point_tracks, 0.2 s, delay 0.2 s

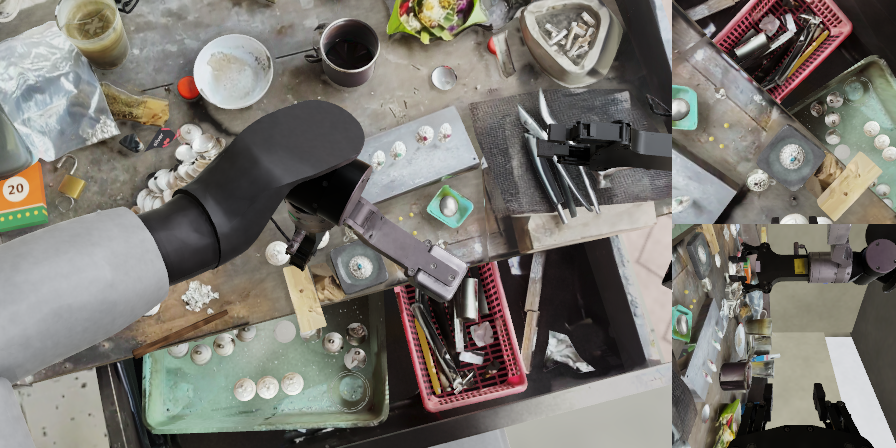R 233 -85 876, -99 -10 3, 0 -25 -97, 40. L -21 12 950, -1 23 97, -50 85 -20, 29. Camera 1116, 0 -24 -97
0: (673.0, 153.5, 0.873)
1: (550.9, 151.8, 0.905)
2: (565.5, 132.4, 0.847)
10: (315.5, 208.9, 0.833)
11: (306.6, 253.0, 0.945)
12: (328.0, 216.7, 0.955)

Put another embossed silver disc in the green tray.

0: (673.0, 153.4, 0.873)
1: (550.8, 151.8, 0.905)
2: (565.5, 132.2, 0.847)
10: (279.0, 260.5, 0.820)
11: (277.8, 282.4, 0.936)
12: (289.8, 269.2, 0.940)
